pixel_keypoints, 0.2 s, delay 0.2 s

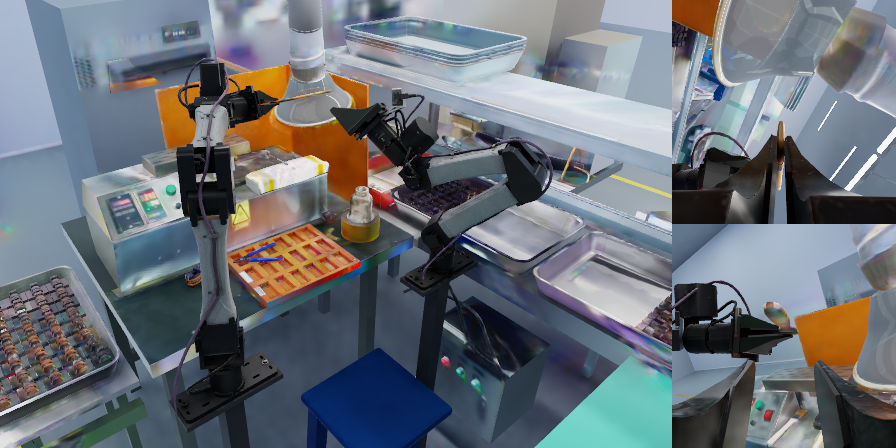R 9 -275 1267, -68 -74 0, 23 -21 95, 44. L -159 -301 1304, 48 -24 85, -19 -97 -16, 5. Camera 828, 0 -85 -52

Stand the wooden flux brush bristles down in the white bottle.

R537384498504326499508326494 L407323500436314501438326500
